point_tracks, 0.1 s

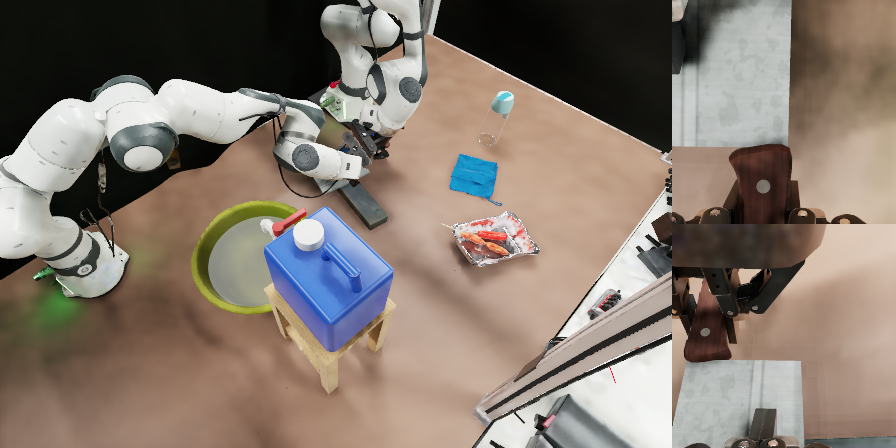R 61 -174 1267, 40 -2 92, 52 83 -20, 1. L 108 -248 1324, -25 30 92, -51 -85 14, 28. Camera 1004, 0 -57 -82
0: (340.5, 167.6, 1.156)
1: (352.7, 169.2, 1.269)
2: (356.0, 174.2, 1.264)
10: (379.6, 134.6, 1.214)
11: (363.6, 146.8, 1.327)
12: (370.8, 158.2, 1.321)

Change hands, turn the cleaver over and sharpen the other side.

0: (340.1, 166.7, 1.159)
1: (352.4, 168.3, 1.271)
2: (355.6, 173.2, 1.267)
10: (379.2, 134.6, 1.215)
11: (365.2, 150.0, 1.327)
12: (368.3, 154.7, 1.324)
